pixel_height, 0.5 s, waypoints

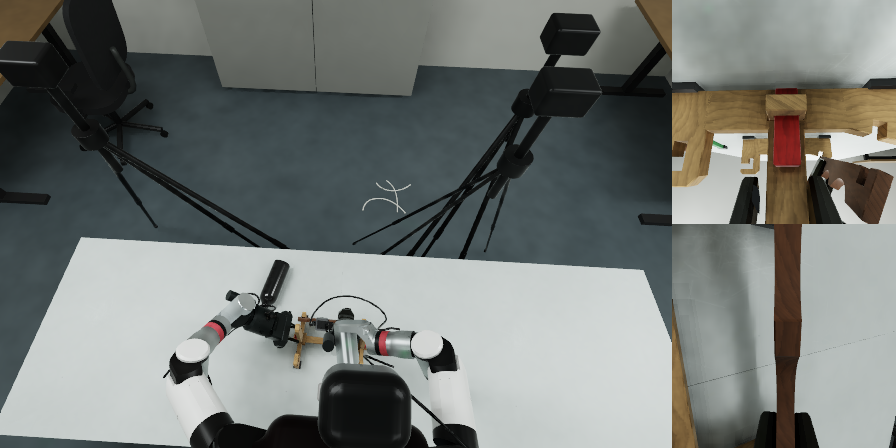R 44 1325 341, -16 87 46, 9 -45 89, 10. L -128 1308 296, 57 82 -6, 11 0 99, 28. Camera 1395, 1 87 50, 100 -1 0

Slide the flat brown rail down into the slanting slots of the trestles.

R344323067499502498490 L296334087500501501472
